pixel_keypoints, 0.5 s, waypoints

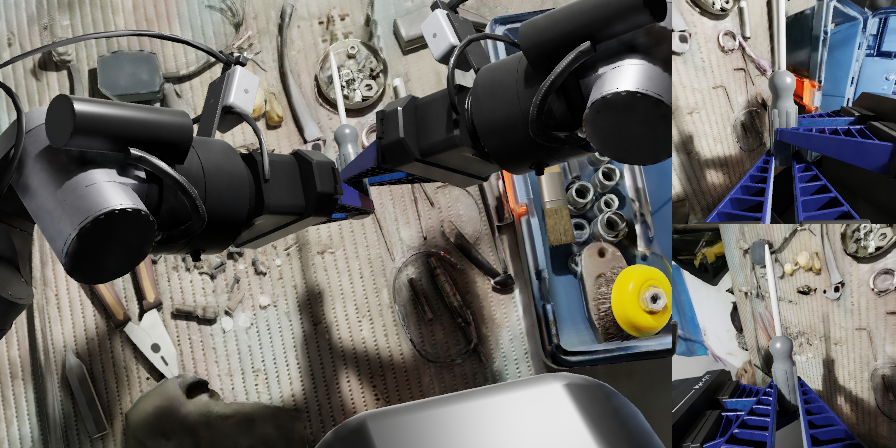R 18 -42 930, -71 16 69, 71 14 69, 21. L 18 -15 924, 69 -1 72, 69 -29 -67, 19. Camera 1081, 0 -20 -98

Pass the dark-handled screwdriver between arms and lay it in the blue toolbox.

R631384501514423509530429493 L417475500542460494499487505
